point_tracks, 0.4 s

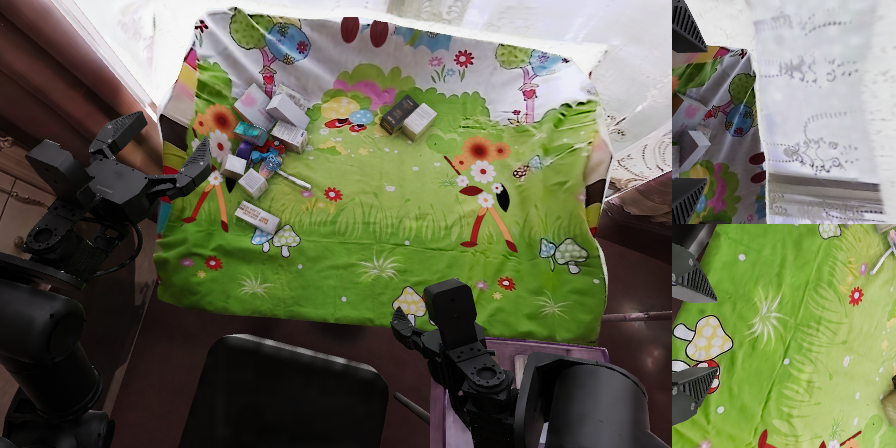R 145 148 630, -12 -18 98, 96 -29 7, 62. L -243 -159 571, 36 -79 50, 93 37 -8, 108. Camera 856, 1 -28 -96
0: (448.8, 343.2, 0.513)
1: (397.2, 315.9, 0.627)
2: (441.7, 301.7, 0.633)
10: (133.2, 178.1, 0.510)
11: (218.3, 137.3, 0.566)
12: (146.1, 109.2, 0.576)

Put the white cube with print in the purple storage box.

0: (386.6, 284.0, 0.533)
1: (339.6, 272.4, 0.640)
2: (379.7, 249.4, 0.653)
